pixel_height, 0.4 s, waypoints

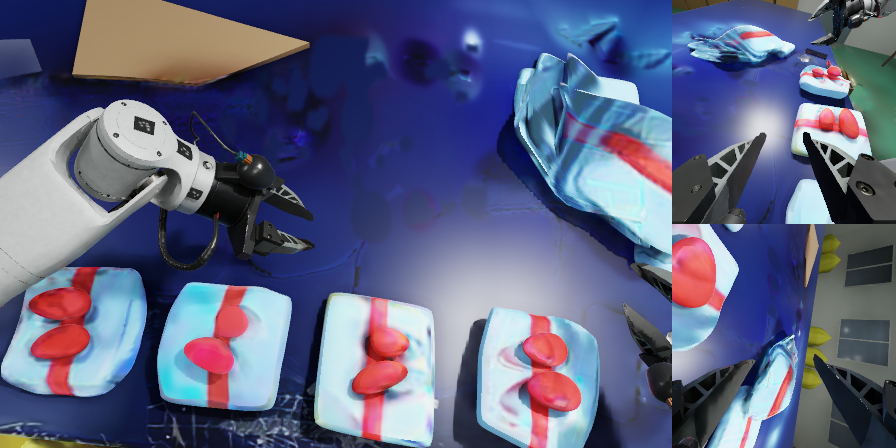R 387 632 185, -27 46 85, -14 -89 43, 81. L -40 638 275, 75 66 -7, 6 -17 -98, 52. Camera 810, 0 91 40, 100 0 0

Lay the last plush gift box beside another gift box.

done
